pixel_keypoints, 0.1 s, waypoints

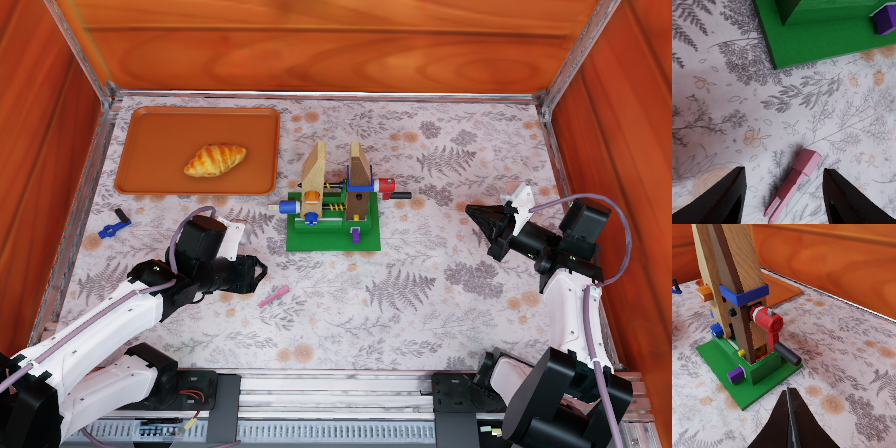R 249 -24 864, -75 -46 48, 65 -65 39, 0. L -161 89 929, 48 2 88, 88 8 -48, 40. Camera 957, 3 -48 -88

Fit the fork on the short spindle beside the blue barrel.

R697531500633488503639478503 L372584488426589491405573488
